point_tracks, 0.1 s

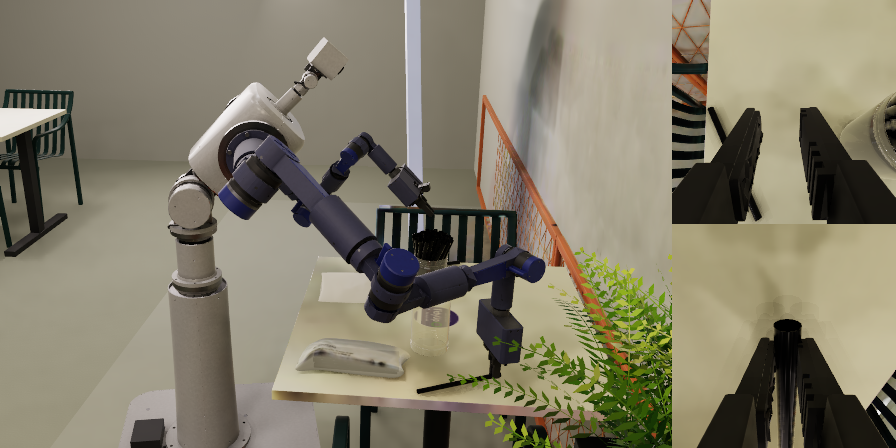R 361 335 1634, -1 94 35, 19 34 -92, 9. L 278 -39 2133, 68 72 11, -22 35 -91, 17. Base. Camera 912, 0 -94 -34
0: (499.3, 324.4, 1.592)
1: (492.2, 367.9, 1.647)
2: (497.2, 374.7, 1.620)
10: (402.4, 181.4, 2.119)
11: (428.9, 213.0, 2.116)
12: (430.0, 208.9, 2.150)
base: (0.000, 0.000, 0.000)

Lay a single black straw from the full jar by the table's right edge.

0: (499.3, 324.4, 1.592)
1: (492.3, 368.1, 1.646)
2: (497.1, 374.5, 1.621)
10: (396.2, 185.5, 2.108)
11: (427.2, 213.0, 2.096)
12: (429.3, 208.2, 2.128)
